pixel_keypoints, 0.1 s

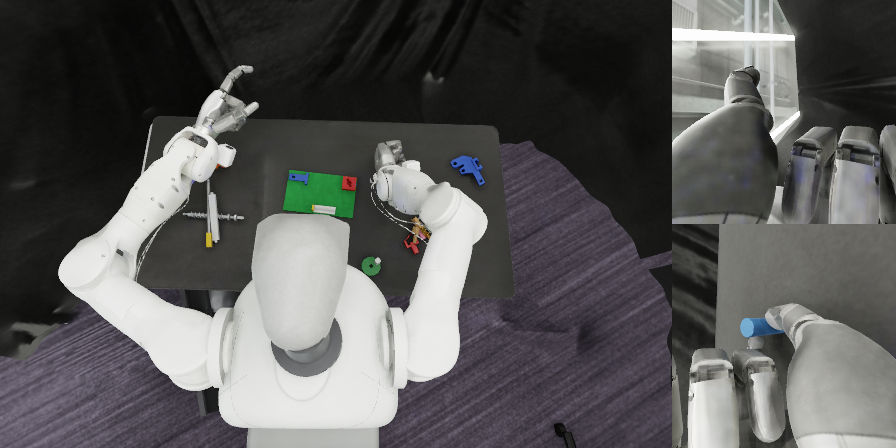R 209 -234 1348, 62 -42 66, 69 69 -21, 12, tips -34 -89 192, -34 -107 192, -17 -77 100, 3 -78 93, 23 -84 83. L -189 -302 942, 96 -24 -13, -15 -87 47, 96, tips -58 44 200, -61 158 197, -20 75 101, 1 77 96, 18 80 85. Camera 1240, 1 -30 -95

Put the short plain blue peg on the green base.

R543412496560392495565397497 L372328500418281500421334500
